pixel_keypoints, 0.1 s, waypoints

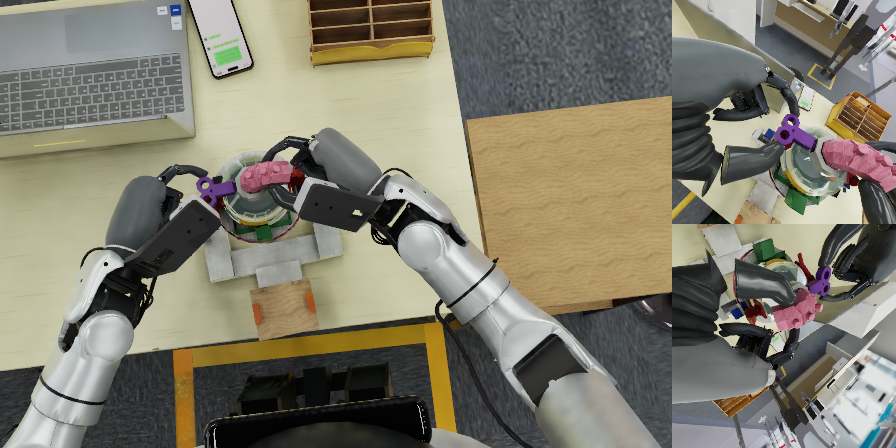R -79 -60 983, -96 14 24, -10 -98 17, 25, tips 66 97 113, 67 125 144, 46 91 76, 21 106 83, 1 113 79. L -165 -30 1001, 73 -15 67, 34 93 -17, 30, tips 58 -112 95, 60 -154 127, 32 -104 59, 13 -114 66, -8 -116 61. Camera 1233, 0 -20 -98

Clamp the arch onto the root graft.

R529405498438440502437417498t500500501i500500500m500500500 L287483502375475503371454498t500500500i500500500
